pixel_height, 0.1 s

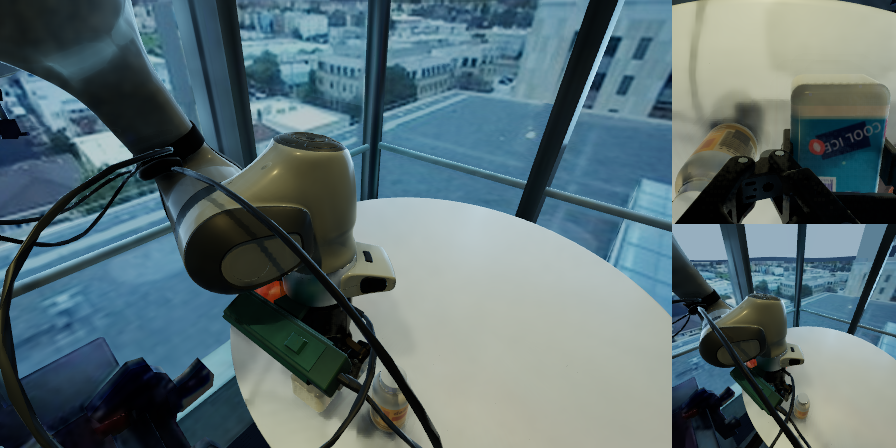R -17 439 296, 1 100 -1, -79 1 62, 58. Camera 516, 0 53 85, 100 0 0

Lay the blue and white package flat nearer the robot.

R316347128501502501459
